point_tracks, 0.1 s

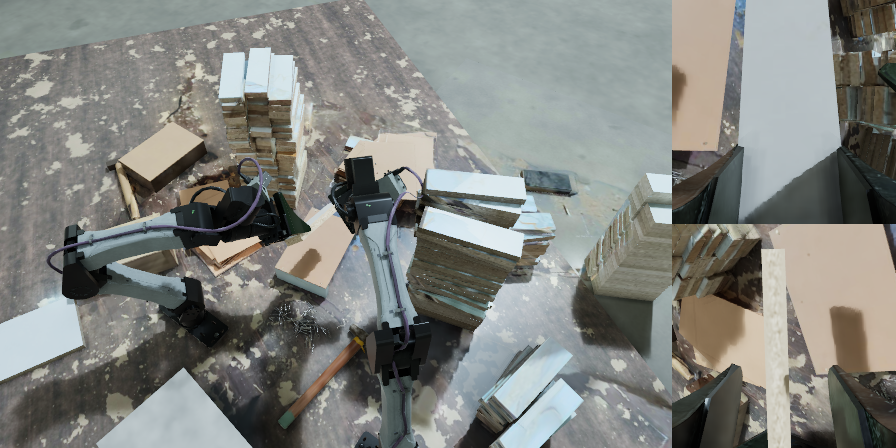R 18 -35 1033, -4 -12 99, 53 84 13, 49. L -89 14 1033, 67 -16 72, 67 -27 -69, 51. Camera 1103, 1 -59 -81
0: (347.0, 214.3, 0.914)
1: (335.7, 196.9, 1.029)
2: (351.2, 221.5, 1.038)
10: (257.4, 239.2, 0.947)
11: (307.6, 225.9, 1.009)
12: (289.3, 233.6, 1.058)

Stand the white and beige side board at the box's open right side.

0: (345.8, 213.8, 0.918)
1: (333.6, 196.1, 1.032)
2: (349.2, 220.8, 1.042)
10: (257.0, 238.0, 0.943)
11: (302.1, 226.7, 1.018)
12: (294.8, 229.7, 1.038)
